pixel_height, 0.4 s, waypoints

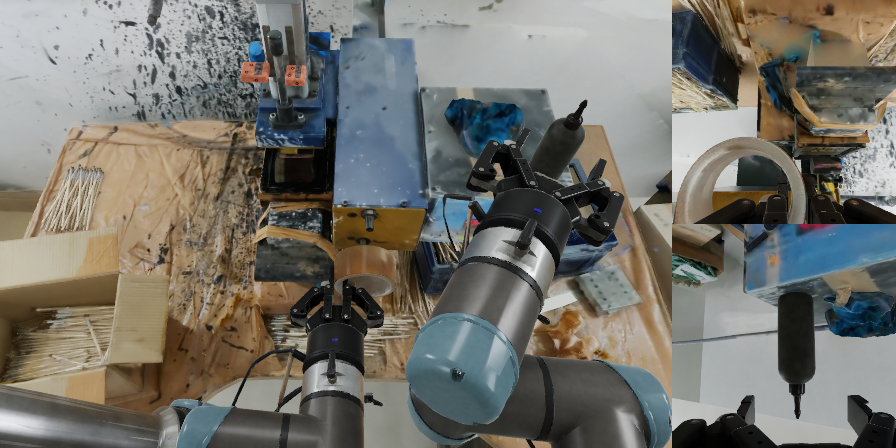R 245 406 334, 52 17 84, -85 0 53, 79. L -3 650 293, 3 35 93, -100 0 4, 15. Camera 975, -1 86 51, 100 1 0

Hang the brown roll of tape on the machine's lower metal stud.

R560152569500500500501 L336270326501500500485
